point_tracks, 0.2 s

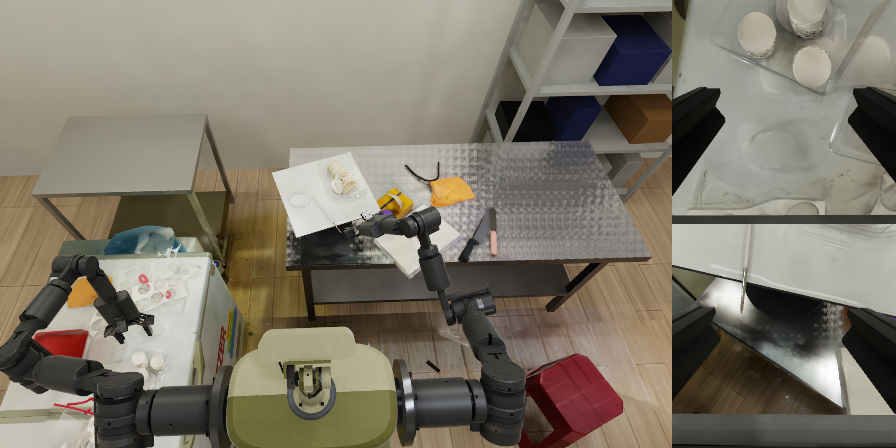R 75 2 1430, -36 -2 93, 83 -46 31, 77. L -658 375 1358, 8 76 64, -96 24 -17, 76. Camera 1461, 0 -57 -82
0: (372.6, 225.6, 1.319)
1: (345.9, 231.2, 1.415)
2: (368.6, 218.3, 1.445)
10: (122.0, 315.0, 1.281)
11: (122.0, 341.7, 1.350)
12: (152.0, 333.3, 1.366)

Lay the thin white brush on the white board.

0: (379.4, 229.4, 1.310)
1: (352.0, 234.9, 1.407)
2: (374.8, 221.8, 1.437)
10: (122.0, 315.0, 1.281)
11: (121.8, 341.7, 1.350)
12: (152.3, 333.2, 1.366)
